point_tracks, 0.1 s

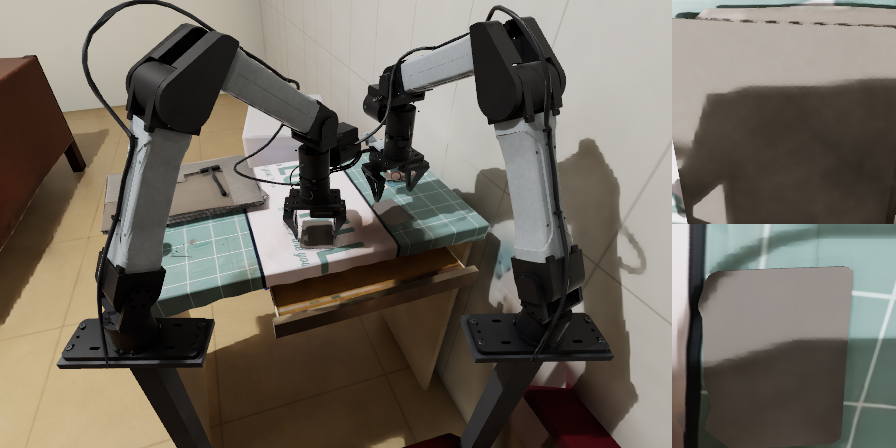R 129 -76 847, 0 79 61, 89 -29 36, 87. L -43 17 789, -2 79 61, 100 0 3, 77. Camera 521, 1 -79 -62
0: (398.2, 141.2, 0.774)
1: (373.0, 196.6, 0.828)
2: (412.2, 184.6, 0.867)
10: (314.5, 183.1, 0.716)
11: (338.3, 232.3, 0.790)
12: (292.3, 232.2, 0.787)

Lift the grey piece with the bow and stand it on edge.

0: (393.5, 150.1, 0.796)
1: (368.8, 203.4, 0.850)
2: (407.6, 191.3, 0.890)
10: (314.5, 183.2, 0.716)
11: (338.3, 232.4, 0.790)
12: (292.1, 232.3, 0.787)
